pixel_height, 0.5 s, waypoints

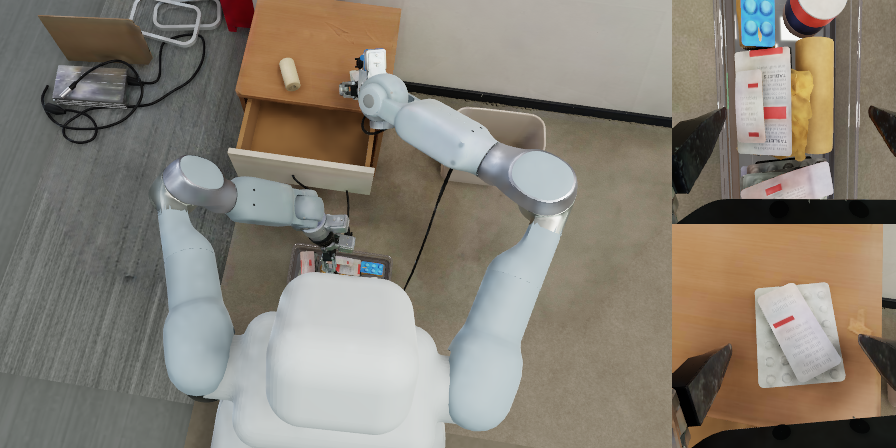R 83 1081 718, -6 79 61, 100 0 9, 92. L 27 1426 334, 31 92 -25, -14 -22 -97, 98. Camera 1549, 1 95 31, 100 -1 0

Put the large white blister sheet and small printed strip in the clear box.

R365086467500500500501 L340262142501501500504
